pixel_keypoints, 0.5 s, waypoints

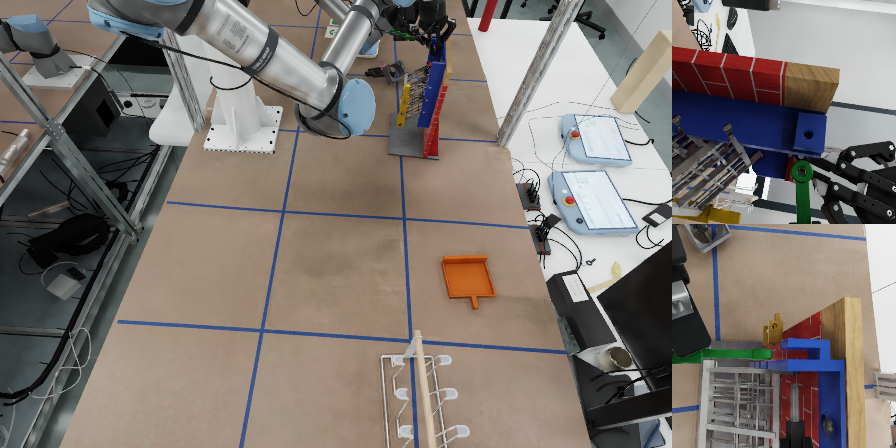R 310 -550 1157, 26 48 84, 96 -4 -27, 12. L 251 -621 1211, 31 82 -48, 18 -55 -82, 13. Camera 972, 1 -58 -82

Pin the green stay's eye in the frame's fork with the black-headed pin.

R596186500594241498601239501 L563189499578215504576223495
